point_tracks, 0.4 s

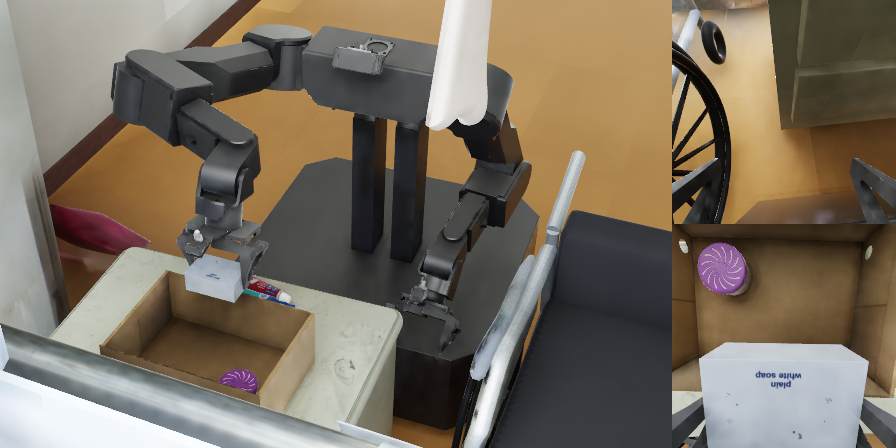R -184 82 1666, -9 91 40, -93 -22 29, 85. L 153 238 2040, -34 93 -15, -90 -27 35, 99. Base. Camera 1230, 0 -79 -61
0: (224.4, 206.4, 1.618)
1: (250.7, 283.0, 1.651)
2: (191.8, 267.7, 1.681)
10: (433.8, 288.1, 2.059)
11: (386.4, 336.2, 2.061)
12: (442.3, 355.0, 2.019)
base: (0.000, 0.000, 0.000)

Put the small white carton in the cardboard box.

0: (200.8, 222.2, 1.582)
1: (225.3, 300.8, 1.612)
2: (169.2, 285.7, 1.641)
